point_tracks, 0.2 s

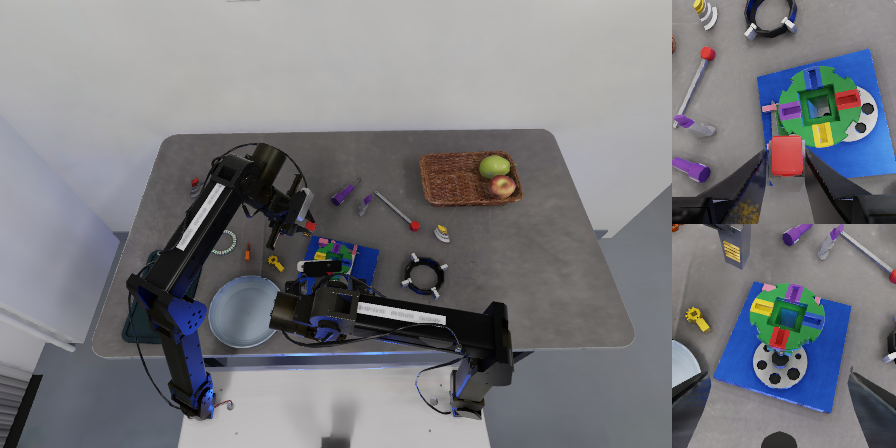R -17 125 787, 0 -21 98, 100 -3 -1, 84. L -63 4 855, 56 40 73, -35 91 -22, 22. Camera 986, -3 -53 -85
0: (326.3, 310.1, 0.670)
1: (302.4, 285.4, 0.787)
2: (353.0, 284.1, 0.787)
10: (271.0, 202.2, 0.767)
11: (304.3, 234.2, 0.850)
12: (311.2, 217.2, 0.859)

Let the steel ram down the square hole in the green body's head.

0: (326.8, 309.8, 0.672)
1: (303.9, 284.2, 0.790)
2: (354.7, 283.0, 0.787)
10: (280.1, 204.9, 0.779)
11: (318.3, 236.1, 0.847)
12: (321.3, 228.1, 0.854)
